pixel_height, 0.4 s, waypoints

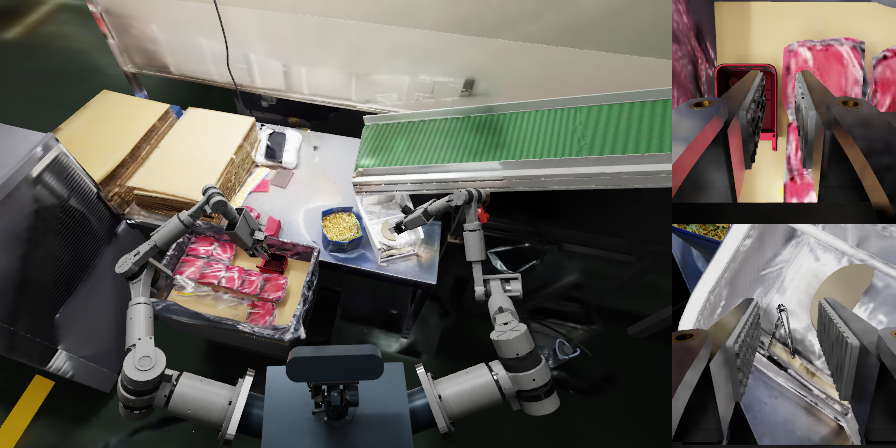R 208 1157 766, -46 85 24, 65 14 75, 32. L -255 1130 642, 33 94 -9, -23 -1 -97, 16. Camera 1311, -1 83 56, 100 1 0

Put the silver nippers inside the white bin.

done
